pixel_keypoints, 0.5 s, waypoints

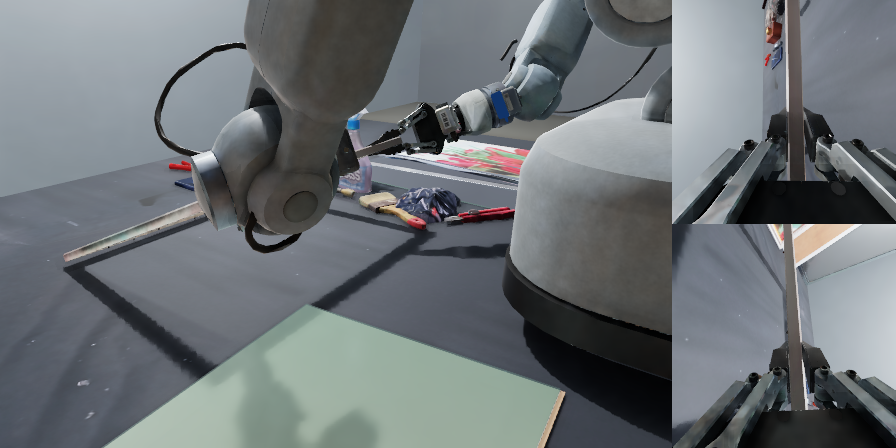R 65 -129 935, -94 34 -3, -33 -94 -9, 14. L -131 -36 692, -30 1 96, 33 94 9, 14. Camera 383, 0 -93 -36

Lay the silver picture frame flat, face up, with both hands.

R603427506553499525537457511 L434567541423607527413542537
